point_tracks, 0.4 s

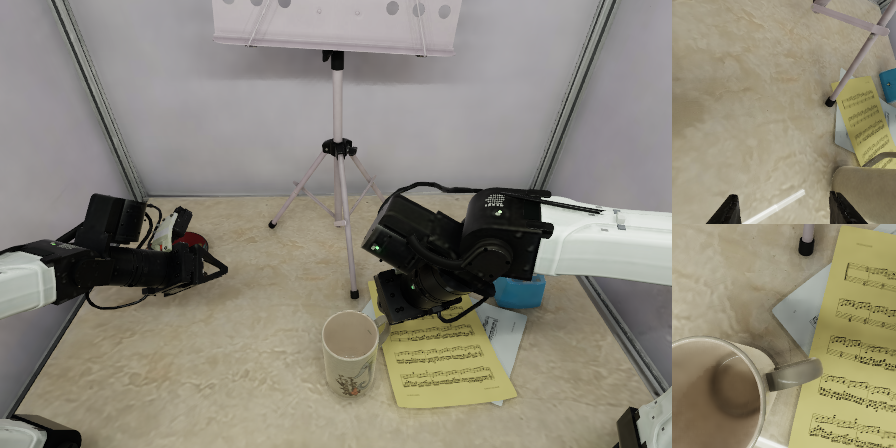R 89 114 575, -21 37 90, 93 -20 30, 42. L -222 87 684, 60 16 78, 78 -32 -53, 47. Camera 666, -1 -77 -64
0: (431.5, 281.9, 0.466)
1: (377.5, 306.5, 0.565)
2: (414.3, 295.8, 0.584)
10: (143.5, 268.3, 0.590)
11: (222.5, 268.4, 0.667)
12: (199.3, 277.9, 0.702)

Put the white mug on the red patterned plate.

0: (488.5, 264.5, 0.469)
1: (429.6, 285.2, 0.576)
2: (468.5, 280.4, 0.586)
10: (174.5, 260.2, 0.562)
11: (250.8, 280.3, 0.632)
12: (225.4, 276.1, 0.673)
